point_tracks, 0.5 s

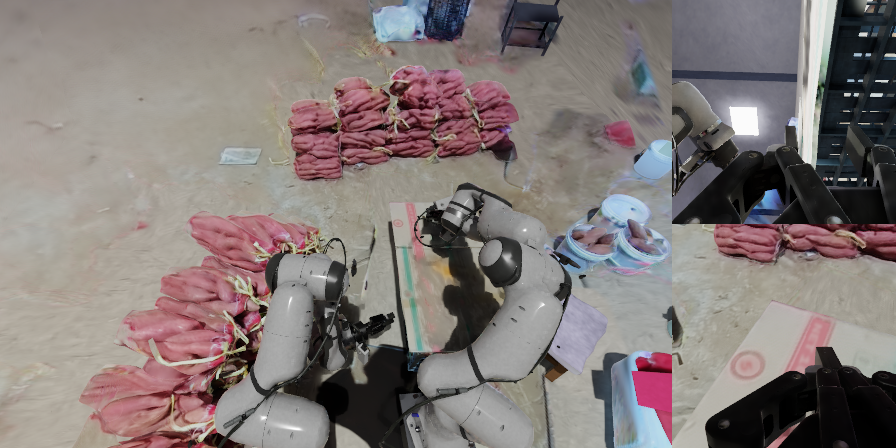R 414 -59 1382, -33 -27 91, 92 -29 25, 0. L 216 368 1209, 92 -33 19, 6 61 79, 45. Camera 1508, -1 -62 -79
0: (446.4, 217.4, 1.273)
1: (426.8, 211.4, 1.379)
2: (430.7, 210.1, 1.384)
10: (363.4, 330.6, 1.186)
11: (390.6, 321.4, 1.235)
12: (392.0, 315.1, 1.184)

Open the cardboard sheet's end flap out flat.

0: (446.5, 217.3, 1.273)
1: (427.0, 211.3, 1.379)
2: (430.8, 210.0, 1.385)
10: (363.0, 330.4, 1.185)
11: (390.2, 321.0, 1.234)
12: (391.6, 315.0, 1.183)
